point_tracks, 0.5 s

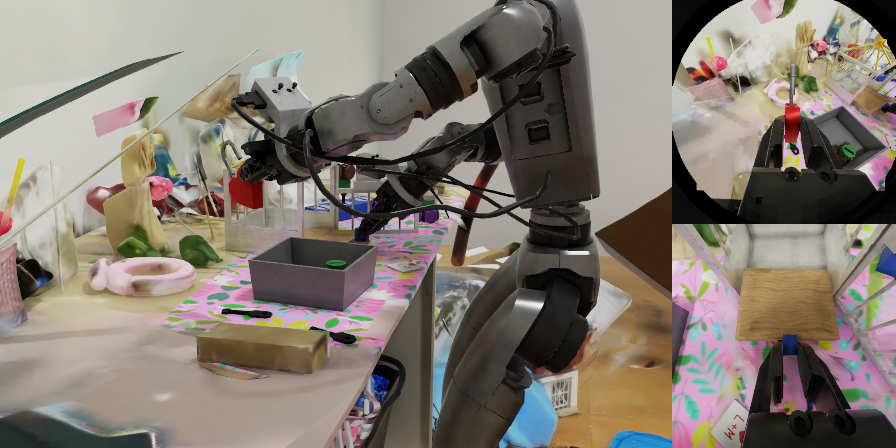R 45 12 1335, -66 67 35, 34 -16 93, 14. L -97 -58 987, -61 25 75, 74 -16 65, 16. Camera 368, 0 -97 -24
0: (416.6, 179.7, 1.292)
1: (361.1, 233.4, 1.319)
2: (367.7, 229.9, 1.350)
10: (313.6, 141.5, 0.897)
11: (265.4, 172.5, 0.999)
12: (240.8, 176.2, 0.975)

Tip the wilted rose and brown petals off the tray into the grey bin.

0: (417.0, 188.6, 1.289)
1: (359.9, 242.9, 1.312)
2: (369.6, 234.3, 1.361)
10: (313.7, 141.6, 0.897)
11: (260.1, 173.3, 0.993)
12: (246.4, 175.4, 0.980)
